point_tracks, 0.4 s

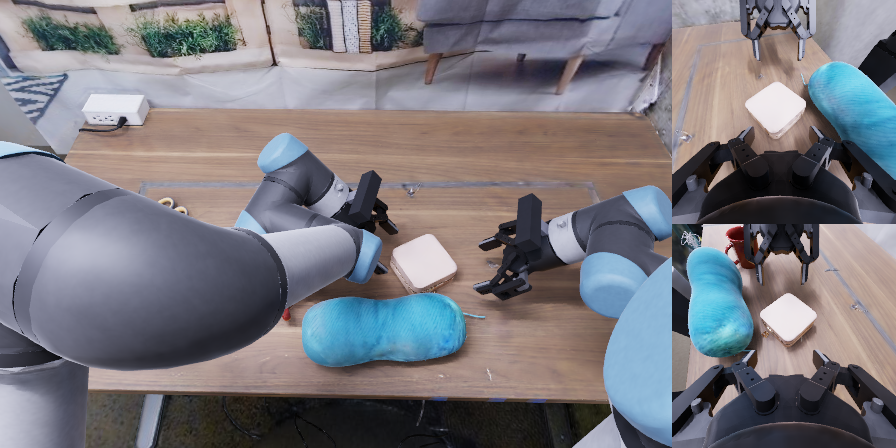R 267 79 824, -57 33 75, 28 -78 55, 85. L 99 50 859, 66 57 48, -28 79 -54, 85. Camera 795, 0 -58 -81
0: (541.3, 247.9, 0.733)
1: (478.6, 291.8, 0.795)
2: (484.4, 243.9, 0.853)
10: (346.9, 213.9, 0.801)
11: (381.7, 273.7, 0.830)
12: (393.7, 228.5, 0.888)

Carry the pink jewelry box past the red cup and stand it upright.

0: (536.9, 247.1, 0.739)
1: (474.1, 289.9, 0.800)
2: (480.7, 242.7, 0.858)
10: (349.5, 211.8, 0.811)
11: (384.1, 271.4, 0.838)
12: (396.4, 227.2, 0.896)
